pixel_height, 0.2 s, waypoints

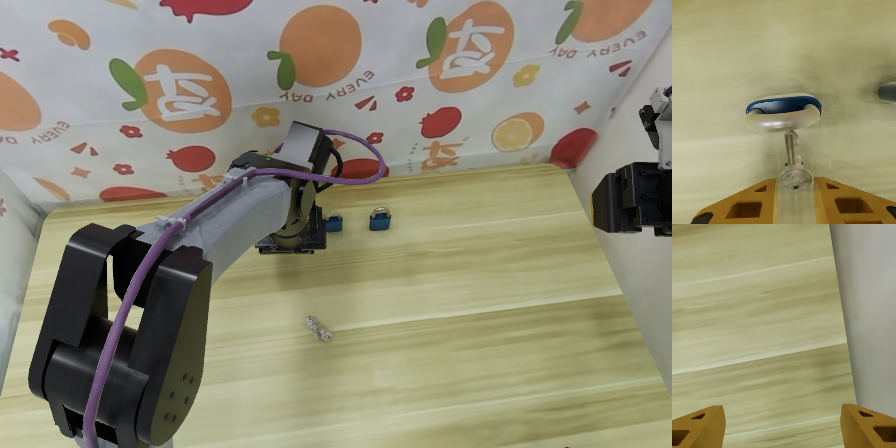R 326 447 302, 2 91 41, 100 0 -4, 54. L -69 652 388, -4 95 30, 100 4 3, 14. Camera 695, 0 84 54, 100 0 0

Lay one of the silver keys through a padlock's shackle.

R635213248501500500501 L290236045501498499496
